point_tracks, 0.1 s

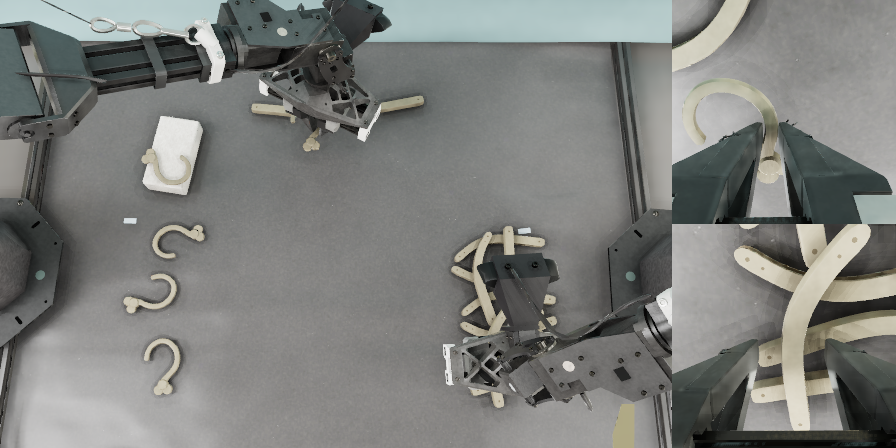R 200 172 771, -5 16 99, 100 -5 6, 35. L -23 -137 833, -3 30 95, 89 44 -11, 7. Camera 818, 0 -28 -96
0: (525.2, 364.3, 0.653)
1: (470.6, 359.2, 0.769)
2: (512.4, 356.4, 0.773)
10: (319.5, 79.9, 0.719)
11: (328.0, 129.5, 0.832)
12: (310.6, 121.4, 0.835)

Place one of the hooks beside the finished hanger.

0: (525.2, 364.3, 0.653)
1: (470.6, 359.3, 0.769)
2: (512.3, 356.4, 0.773)
10: (350.6, 81.6, 0.722)
11: (354.4, 129.3, 0.836)
12: (342.3, 122.2, 0.839)
